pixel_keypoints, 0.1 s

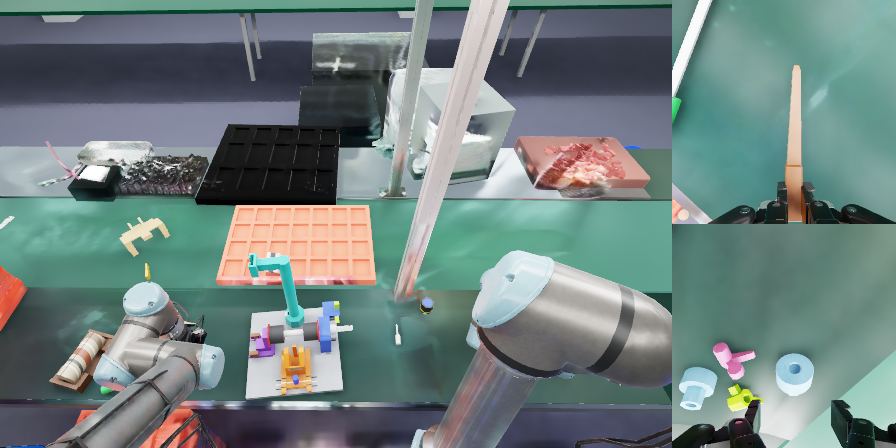R 572 237 1018, 67 33 67, -30 -70 65, 61. L -384 356 946, 0 67 74, 73 -51 46, 14. Camera 974, 0 -68 -73

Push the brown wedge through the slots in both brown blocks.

R686613500708641503692609498 L346680487365705486358712493
